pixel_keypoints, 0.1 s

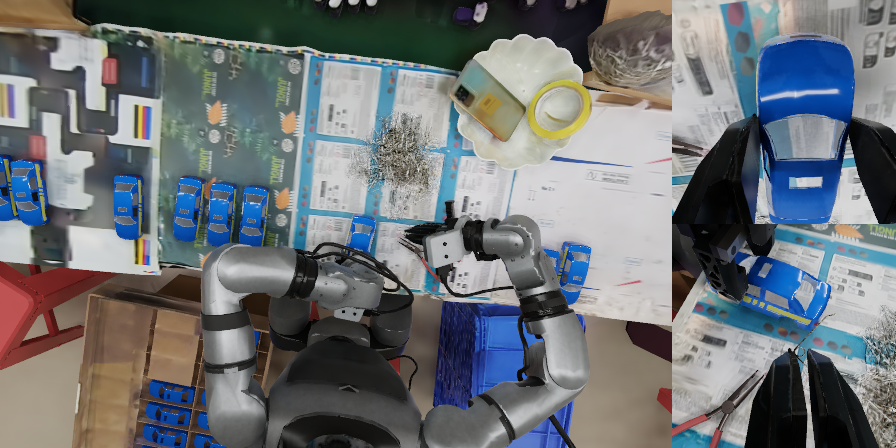R 132 17 721, -77 -2 64, -18 -96 -23, 5. L 37 66 786, -1 -17 98, -97 -22 -5, 48. Camera 804, 0 18 -98

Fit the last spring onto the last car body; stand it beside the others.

R641518503574524498573507500 L523582476514551482526555478
